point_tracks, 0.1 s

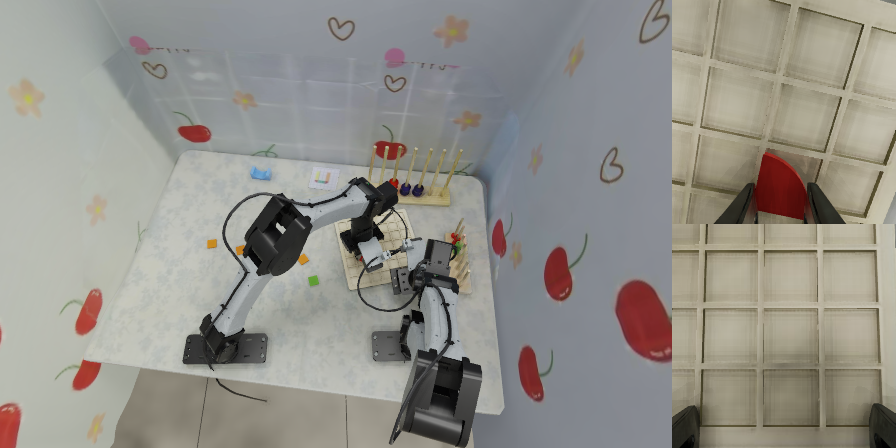R 197 136 952, -10 1 99, 98 -18 10, 80. L 72 85 980, 5 65 76, -91 35 -23, 24. Camera 914, -1 -50 -87
0: (424.0, 280.9, 0.833)
1: (390.9, 277.6, 0.947)
2: (426.0, 270.6, 0.957)
10: (361.9, 227.1, 0.889)
11: (354.9, 257.4, 0.975)
12: (368.8, 251.6, 0.985)

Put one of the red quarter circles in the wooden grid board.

0: (423.4, 284.0, 0.836)
1: (390.1, 282.1, 0.950)
2: (425.3, 276.0, 0.961)
10: (362.6, 228.2, 0.887)
11: (356.5, 258.8, 0.972)
12: (368.7, 253.7, 0.981)
